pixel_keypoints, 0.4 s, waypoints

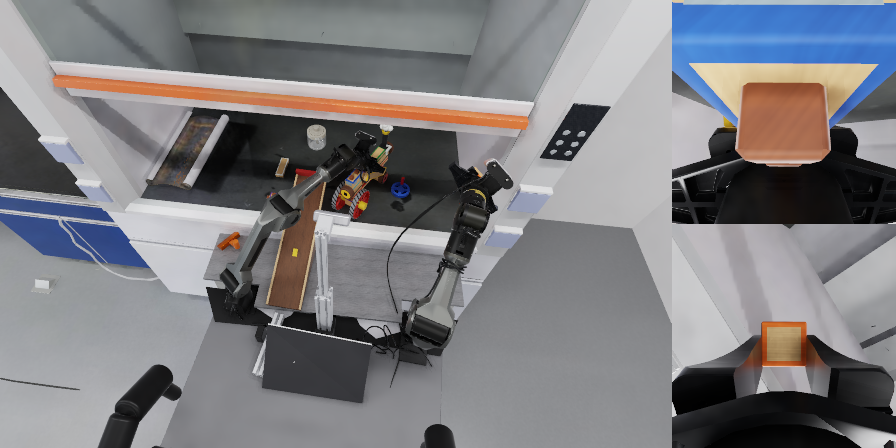R 366 -127 974, 33 -52 79, -71 -69 -16, 31. L 122 -220 1338, 41 -6 91, -82 -45 35, 31. Camera 1108, 1 -58 -82

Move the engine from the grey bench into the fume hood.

R636460500642436499633421501 L520399492527399490536405495
